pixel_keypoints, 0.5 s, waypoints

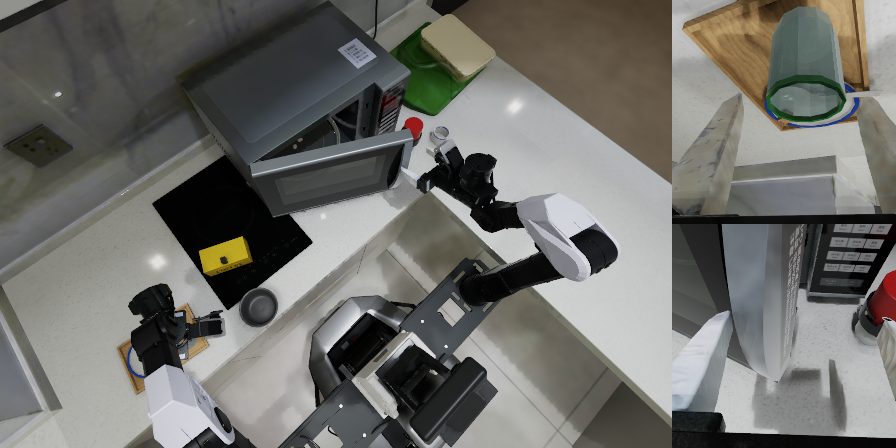R 213 -165 836, -60 -57 56, 78 -59 22, 90. L -387 282 791, -33 38 86, 21 92 -33, 68. Camera 926, 0 -34 -94

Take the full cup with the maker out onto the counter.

R616436514564420511596384512 L339664500345701498343641501
